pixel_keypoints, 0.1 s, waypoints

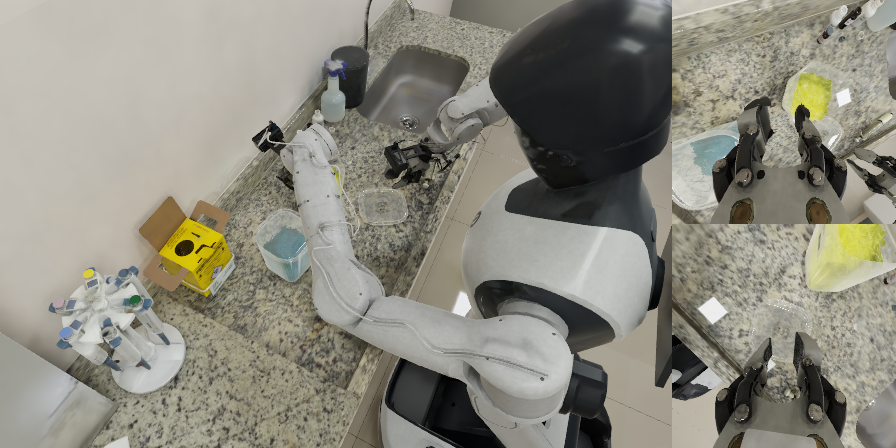R 157 -118 1182, -62 57 54, -40 -82 42, 30. L -107 -134 1109, -21 5 98, 73 -65 19, 31. Camera 996, 0 -60 -80

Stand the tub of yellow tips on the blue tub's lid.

R596408529573461535560438524 L468406528469412524455424526
